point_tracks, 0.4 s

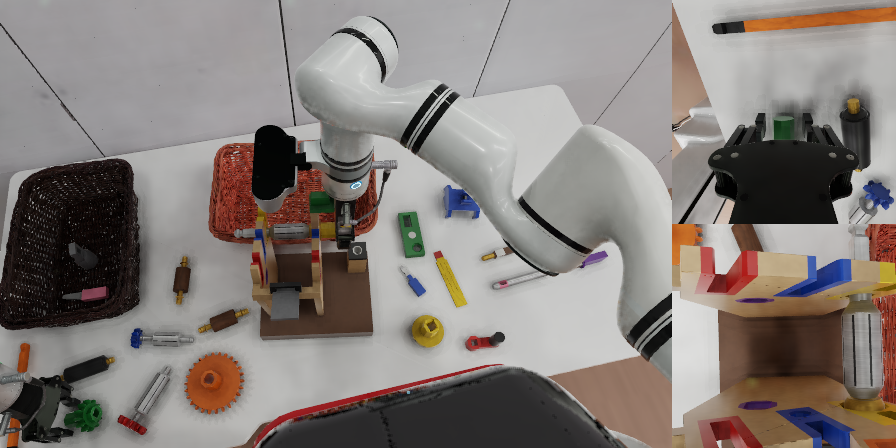R 10 7 682, -1 44 90, -5 -90 44, 35. L -417 297 706, 13 58 80, -9 -80 60, 39. Camera 792, 0 -45 -89
0: (345.1, 187.4, 0.574)
1: (343.6, 245.4, 0.670)
2: (341.6, 212.0, 0.694)
10: (10.5, 394.5, 0.610)
11: (70.1, 397.1, 0.724)
12: (60.1, 437.3, 0.689)

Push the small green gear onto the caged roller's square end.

0: (343.8, 187.5, 0.573)
1: (340.9, 234.7, 0.677)
2: (340.2, 222.5, 0.686)
10: (17.0, 397.7, 0.620)
11: (74.1, 401.9, 0.732)
12: (65.3, 437.8, 0.700)
